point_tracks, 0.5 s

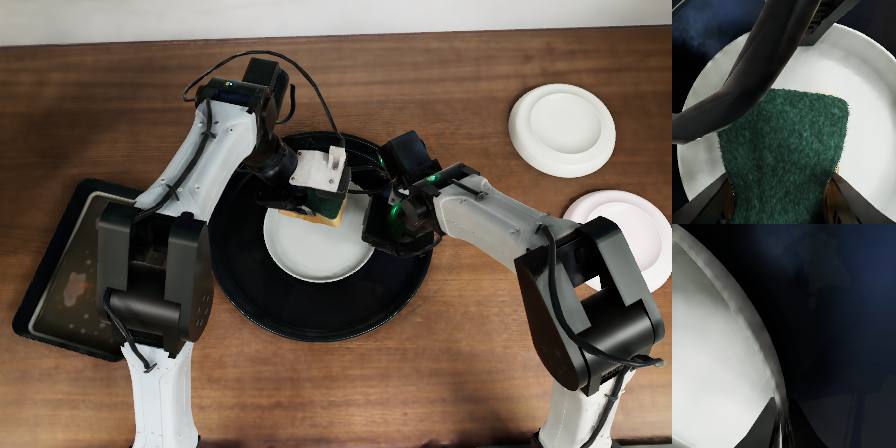R 61 27 940, -36 29 89, 91 32 26, 5. L -37 -38 894, 45 43 78, -22 90 -36, 44. Camera 905, 0 -37 -93
0: (409.8, 218.5, 0.833)
1: (367.5, 238.3, 0.937)
2: (381.6, 243.2, 0.943)
10: (268.5, 157.8, 0.800)
11: (306.6, 217.8, 0.883)
12: (316.7, 179.9, 0.906)

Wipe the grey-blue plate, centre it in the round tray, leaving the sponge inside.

0: (409.9, 218.5, 0.833)
1: (368.5, 238.6, 0.937)
2: (380.6, 242.8, 0.943)
10: (273.3, 169.4, 0.817)
11: (310.2, 227.0, 0.899)
12: (319.6, 191.5, 0.922)
